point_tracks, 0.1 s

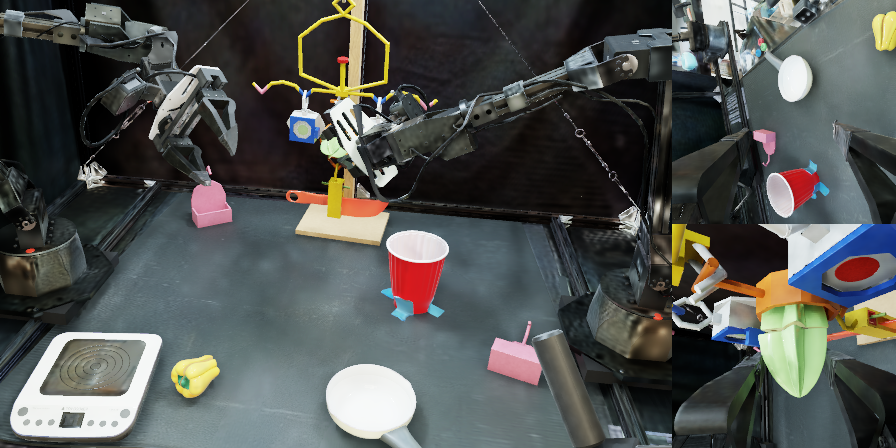R -4 -133 1091, -42 -10 90, 54 77 33, 42. L -161 -81 857, 45 83 -33, -60 55 58, 62. Camera 618, 4 -88 -47
0: (365.5, 146.2, 0.982)
1: (323.9, 132.7, 1.080)
2: (343.4, 161.7, 1.101)
10: (184.9, 97.5, 0.897)
11: (203.3, 182.5, 0.881)
12: (232.7, 146.0, 0.834)

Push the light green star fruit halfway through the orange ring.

0: (365.7, 149.1, 0.989)
1: (325.5, 136.0, 1.089)
2: (344.0, 163.0, 1.108)
10: (184.9, 97.4, 0.897)
11: (203.2, 182.7, 0.881)
12: (232.9, 145.7, 0.833)
